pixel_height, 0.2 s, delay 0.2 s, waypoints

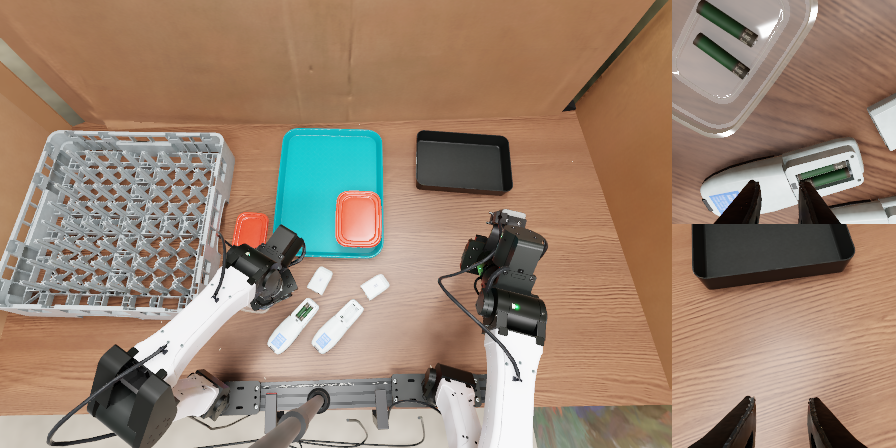R 300 710 243, 20 70 69, 97 -2 -26, 21. L -146 837 161, -1 100 1, 88 0 47, 19. Camera 945, -1 93 37, 100 1 0

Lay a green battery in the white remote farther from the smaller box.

R484242234500500500501 L267292105498455500501
